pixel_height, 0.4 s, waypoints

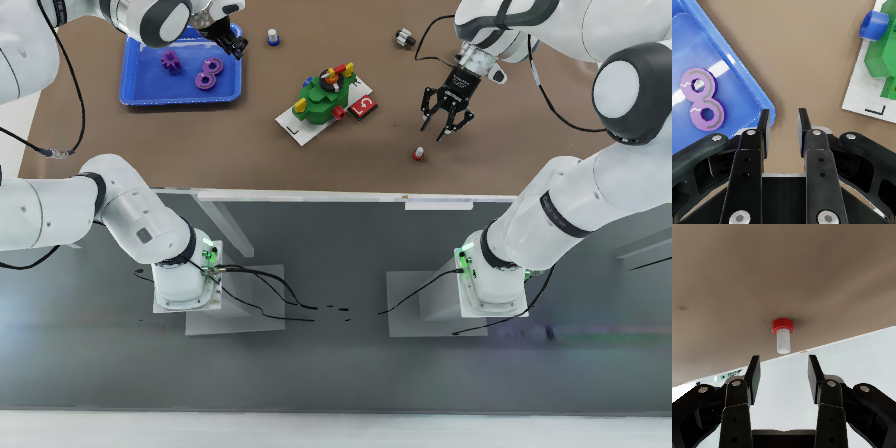R 256 931 552, -41 71 -57, 79 -4 -62, 45. L -232 809 692, 13 97 21, 84 0 -54, 25. Camera 1001, 1 95 31, 100 -1 0

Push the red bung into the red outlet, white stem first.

R431135065502500503501 L234052192500500500499
